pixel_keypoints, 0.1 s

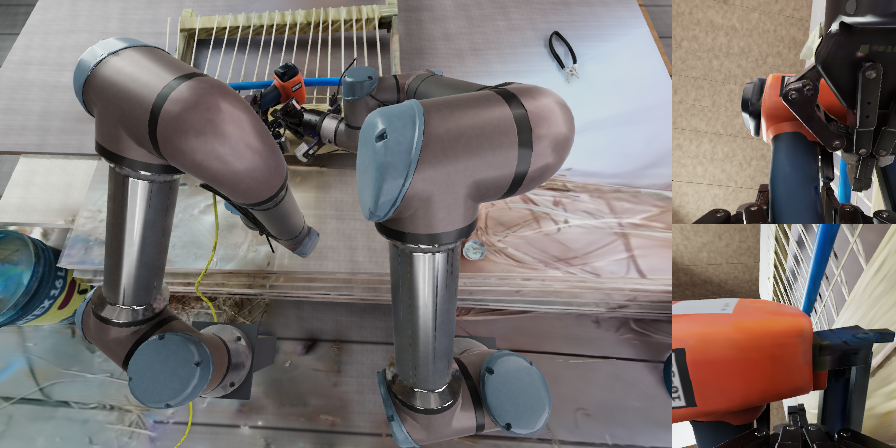R -167 -307 828, -85 -36 38, 14 54 83, 0. L -197 -319 777, 1 -89 45, 16 44 88, 43. Camera 866, -2 -34 -94

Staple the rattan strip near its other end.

R476351500441334504442339496 L419370497427323475424312520
